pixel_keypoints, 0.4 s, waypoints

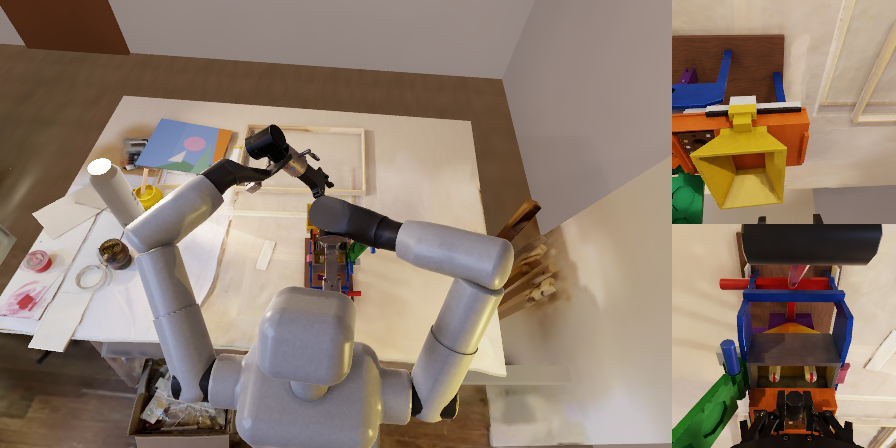R -18 77 1110, -4 33 94, -100 1 -4, 16. L -19 -88 1125, 54 39 74, -7 -86 50, 46. Camera 1152, 3 -57 -82

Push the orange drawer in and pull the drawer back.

R495530493498549493489549494 L467421500492436502494469498
